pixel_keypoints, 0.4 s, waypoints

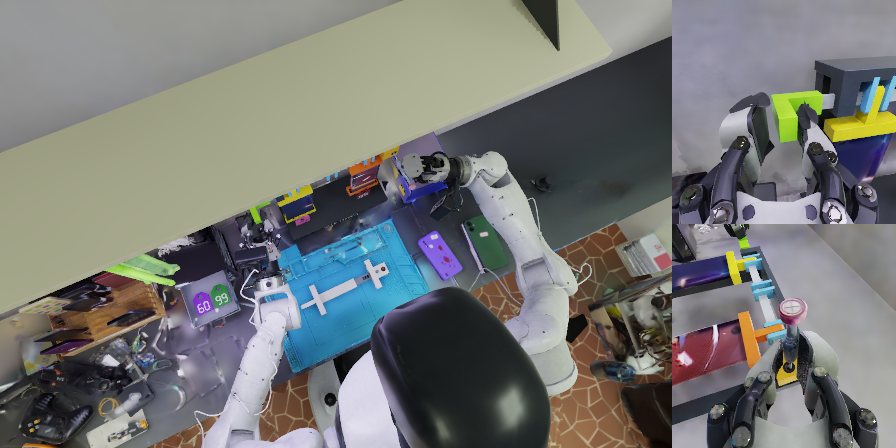R 165 -134 973, -94 3 -34, 30 -38 -87, 13. L -191 -20 944, -22 -98 0, 97 -22 7, 22. Camera 1228, 0 -27 -96

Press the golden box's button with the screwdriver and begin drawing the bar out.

R608420502565421497568415509 L427564498423488498408492498
